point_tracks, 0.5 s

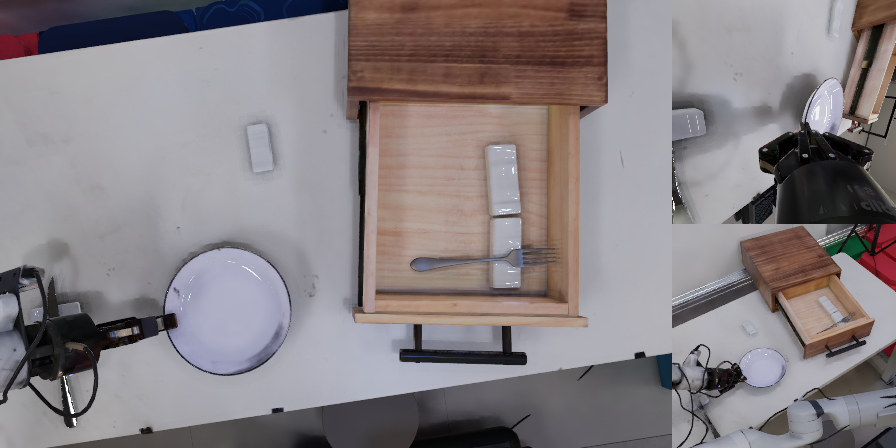R -241 141 935, 69 -9 72, 69 -21 -69, 5. Camera 1003, 0 -7 -100
0: (85.0, 341.3, 0.849)
1: (161.9, 323.8, 0.943)
2: (170.9, 322.0, 0.926)

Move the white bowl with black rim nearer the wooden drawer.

0: (11.7, 399.0, 0.854)
1: (93.1, 364.9, 0.948)
2: (98.8, 362.4, 0.935)
